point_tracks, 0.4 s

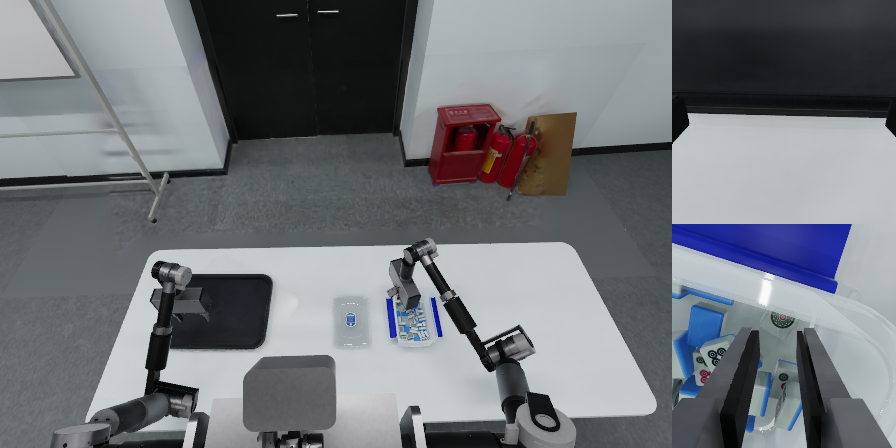R 236 279 1318, 3 63 78, -29 -74 61, 15. L -474 316 1198, 1 65 76, 100 -1 -1, 82. Camera 1258, -2 -63 -78
0: (403.9, 283.7, 1.225)
1: (402.1, 304.2, 1.308)
2: (398.3, 295.9, 1.329)
10: (181.8, 301.0, 1.107)
11: (209.3, 318.4, 1.198)
12: (178.8, 318.7, 1.199)

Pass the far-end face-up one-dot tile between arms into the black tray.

0: (404.8, 284.6, 1.226)
1: (400.7, 305.2, 1.308)
2: (401.0, 296.6, 1.330)
10: (181.8, 301.0, 1.107)
11: (209.2, 318.4, 1.198)
12: (178.8, 318.7, 1.199)
